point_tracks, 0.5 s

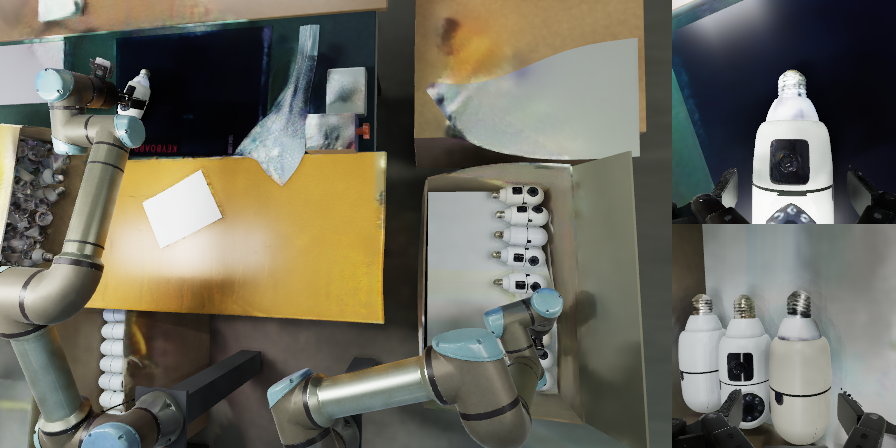R 618 350 1402, 25 48 84, 8 -88 47, 79. L -603 -370 1312, 14 -18 97, 93 36 -7, 88. Camera 1192, -19 -6 -98
0: (537.4, 324.0, 1.301)
1: (534.4, 351.0, 1.379)
2: (530.5, 319.7, 1.426)
10: (105.2, 94.3, 1.195)
11: (147.9, 104.7, 1.309)
12: (115.0, 92.3, 1.316)

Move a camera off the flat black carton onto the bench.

0: (537.5, 324.0, 1.301)
1: (534.4, 350.9, 1.379)
2: (530.5, 319.8, 1.426)
10: (107.7, 94.9, 1.205)
11: (149.9, 105.3, 1.319)
12: (117.2, 92.9, 1.326)
